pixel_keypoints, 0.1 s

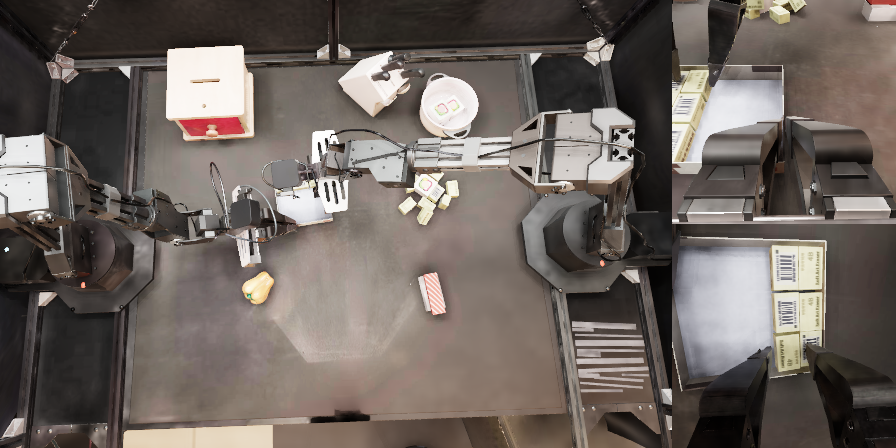R -42 -89 930, -34 7 94, -17 -99 1, 26. L -90 1 911, 89 -4 45, 15 96 -22, 1. Camera 917, 0 -22 -98

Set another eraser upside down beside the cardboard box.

R501416485482447487479417486 L396505500456506501455496499
